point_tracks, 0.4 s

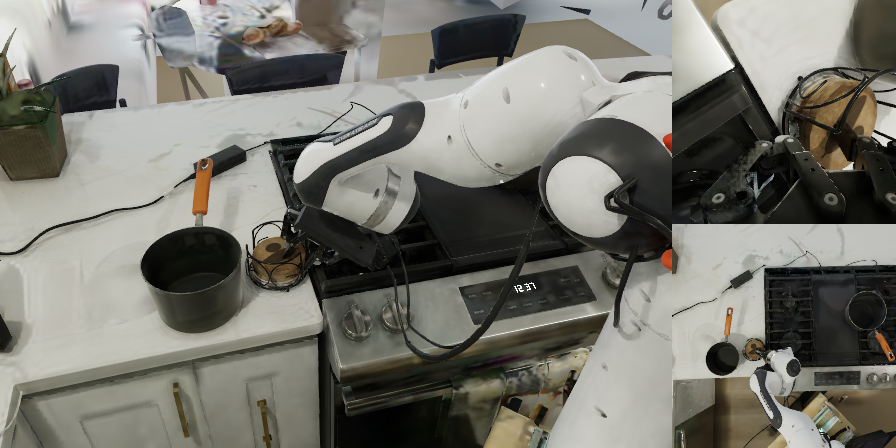R -71 63 1056, -50 61 61, -84 -51 -18, 42. Camera 757, 1 -78 -62
0: (329.5, 218.2, 0.983)
1: (312.2, 266.1, 1.062)
2: (283.7, 249.7, 1.051)

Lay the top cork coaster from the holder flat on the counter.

0: (330.1, 219.3, 0.986)
1: (303.5, 261.6, 1.062)
2: (294.3, 256.3, 1.058)
